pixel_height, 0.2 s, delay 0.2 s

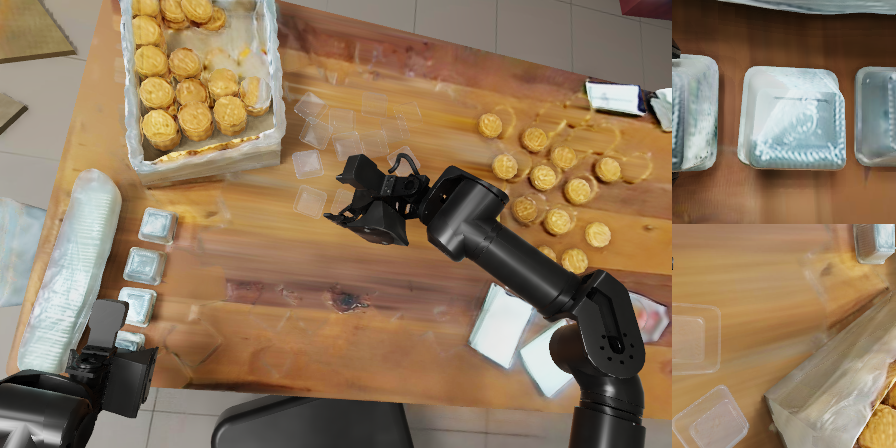R 160 844 234, -60 78 19, 31 0 95, 78. L -245 920 -72, -5 97 22, 98 8 -16, 65. Camera 948, 19 96 20, 98 -19 0

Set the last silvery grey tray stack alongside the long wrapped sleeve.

R334198104500500500501 L122351019500500500515
